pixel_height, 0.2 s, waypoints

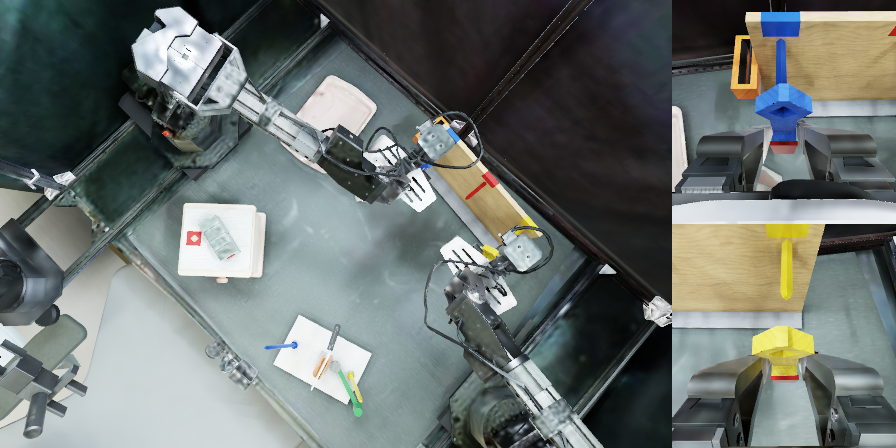R 293 750 42, 47 79 39, 63 1 -78, 22. L 165 746 222, 50 78 38, 61 -1 -79, 22. Camera 885, 0 99 14, 100 0 0

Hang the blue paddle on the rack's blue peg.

R488253136501501499478 L415168140500500500478
